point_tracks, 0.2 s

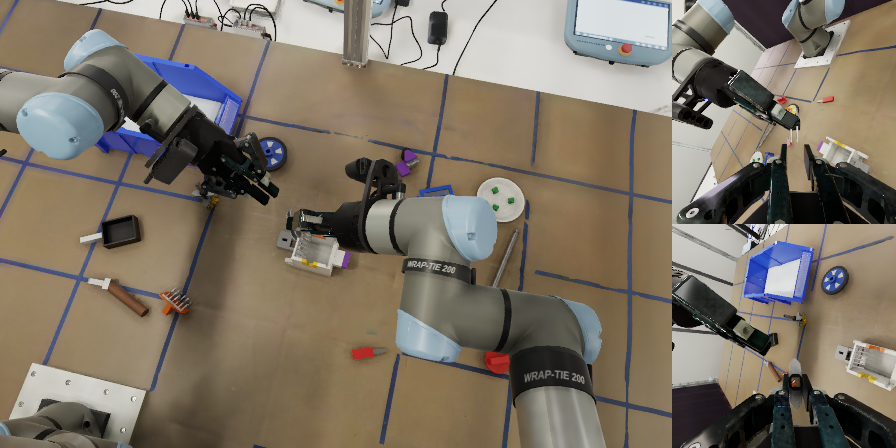R -63 1 717, -73 -1 68, 67 17 72, 18. L -113 -50 712, 71 58 39, -69 49 54, 23. Camera 972, 0 -31 -95
0: (352.9, 225.8, 0.635)
1: (289.0, 222.6, 0.703)
2: (306.0, 226.6, 0.731)
10: (205.7, 145.5, 0.665)
11: (259.1, 200.2, 0.724)
12: (274.9, 186.5, 0.701)

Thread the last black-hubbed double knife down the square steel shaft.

0: (352.9, 225.9, 0.635)
1: (293.0, 223.6, 0.710)
2: (302.2, 225.8, 0.724)
10: (203.8, 143.8, 0.663)
11: (257.5, 198.6, 0.722)
12: (273.3, 184.9, 0.699)
